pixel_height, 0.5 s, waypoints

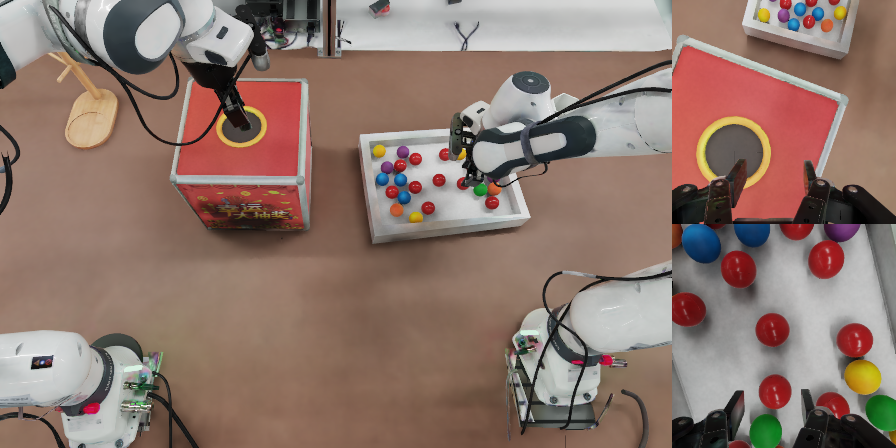R 371 939 538, -3 100 -1, 16 1 99, 51. L -170 628 486, 18 98 1, 35 -5 -94, 51. Camera 1027, 2 92 38, 100 -2 0

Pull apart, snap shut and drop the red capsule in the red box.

R467180061501500497499 L241115399500500500501
